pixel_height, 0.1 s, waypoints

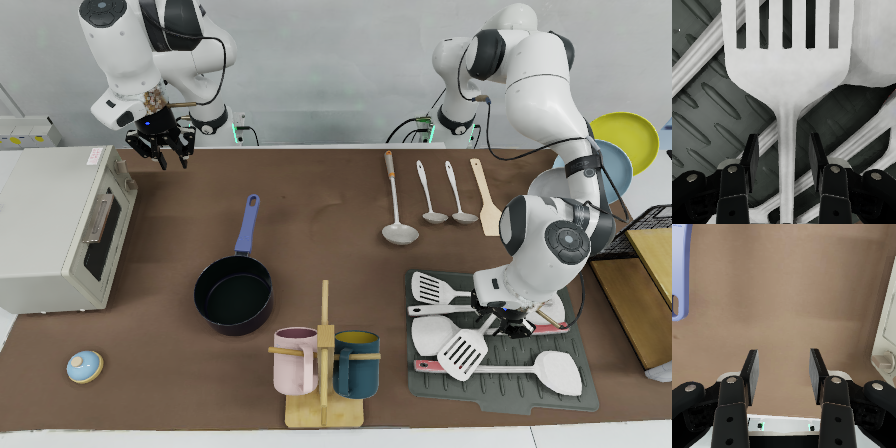R -344 649 618, 0 100 0, -99 0 -11, 42. L 360 838 325, -1 100 0, -70 -1 71, 41. Camera 883, 2 82 58, 100 -2 0

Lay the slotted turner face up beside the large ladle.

R174163235500499500499 L488323043500501499501
